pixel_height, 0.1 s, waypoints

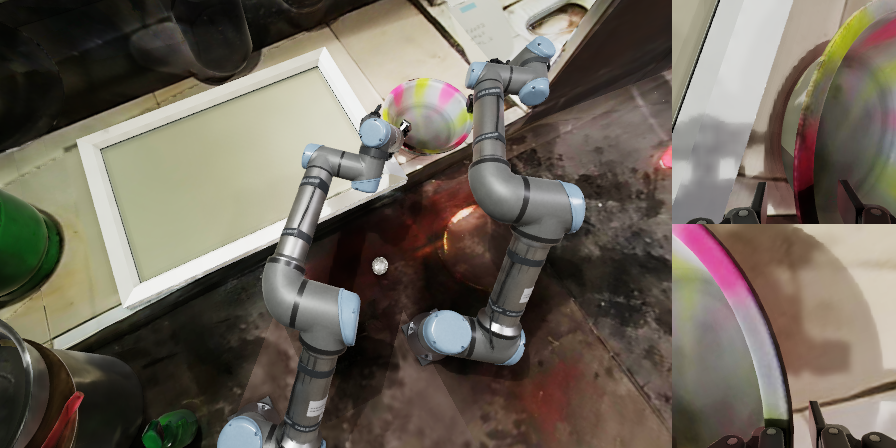R 475 1083 813, -36 93 -4, 93 36 10, 19. L 215 1045 673, 38 82 42, 54 -57 61, 51. Camera 1263, 0 94 35, 100 0 0

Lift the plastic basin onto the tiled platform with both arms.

R470114180500504498481 L399142245501500501500
